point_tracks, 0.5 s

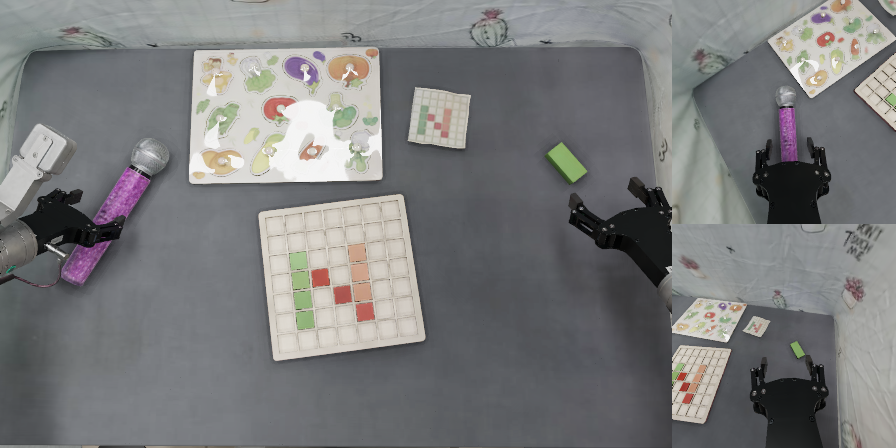R 328 -32 695, -23 -66 72, 96 -26 8, 71. L -331 -18 790, 26 -28 92, 86 49 -10, 65. Camera 852, -1 -18 -98
0: (673.3, 268.8, 0.608)
1: (573.3, 207.4, 0.691)
2: (643.2, 188.3, 0.698)
10: (28.1, 237.0, 0.679)
11: (120.1, 226.3, 0.785)
12: (68.6, 195.6, 0.794)

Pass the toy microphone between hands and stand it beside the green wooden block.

10: (56.1, 226.8, 0.726)
11: (139.2, 217.9, 0.832)
12: (91.0, 189.3, 0.841)
